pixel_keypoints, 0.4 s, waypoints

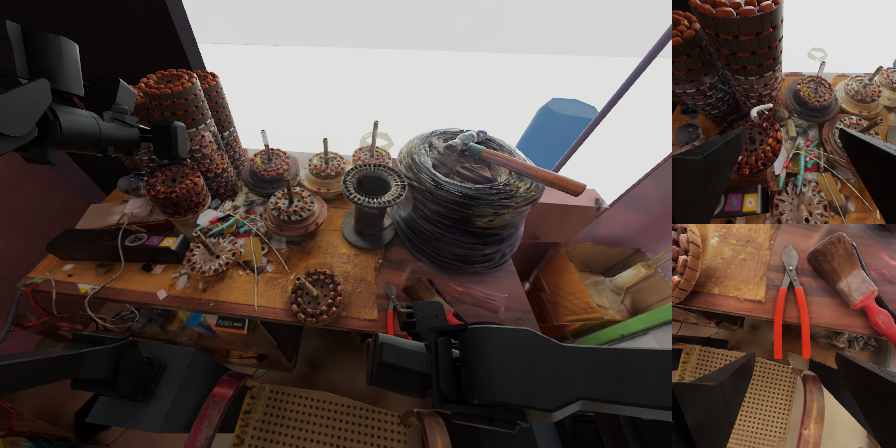R 139 227 445, 0 29 96, 100 -4 2, 75. L -336 -154 481, 9 -20 98, 99 8 -8, 86. Camera 569, 0 -65 -76

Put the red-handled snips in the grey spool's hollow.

R591720652544697613593693617
